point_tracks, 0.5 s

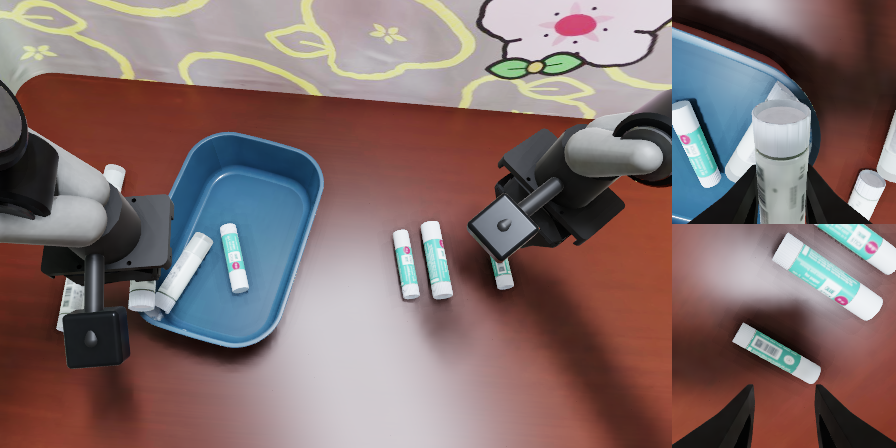R 189 3 556, -17 46 87, -61 -74 27, 32. L -191 43 528, 0 40 92, -100 7 -4, 23. Camera 601, 5 -41 -91
0: (583.7, 161.9, 0.451)
1: (535.0, 245.7, 0.549)
2: (499.9, 208.8, 0.563)
10: (92.3, 218.1, 0.418)
11: (120.7, 269.5, 0.527)
12: (164.4, 266.2, 0.529)

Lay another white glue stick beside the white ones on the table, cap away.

0: (490.1, 163.7, 0.442)
1: (464.6, 243.3, 0.543)
2: (421.9, 213.9, 0.552)
10: (59.6, 216.3, 0.417)
11: (104.6, 268.2, 0.527)
12: (137.7, 265.1, 0.527)
